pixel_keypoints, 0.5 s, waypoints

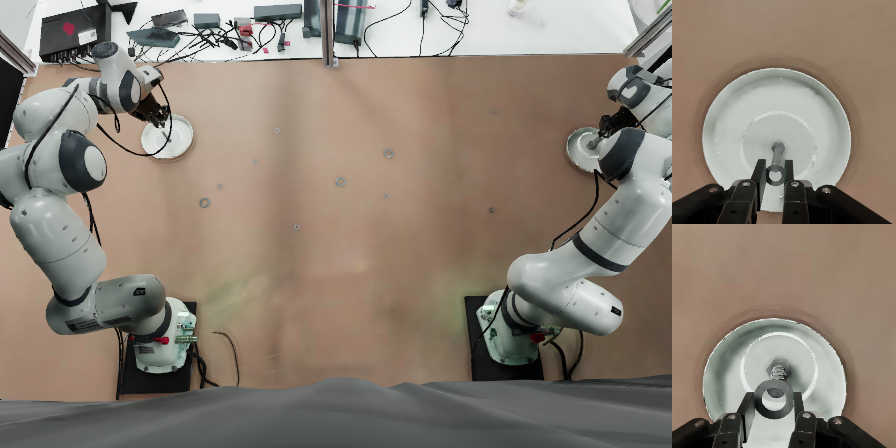R 920 -308 1378, 1 33 94, 100 -3 0, 36. L -607 -345 1398, 0 32 95, 100 -3 1, 18. Camera 1309, -1 -33 -95

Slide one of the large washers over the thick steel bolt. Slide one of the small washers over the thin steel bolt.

R793335505765365504772365504 L310323506328354505322354506
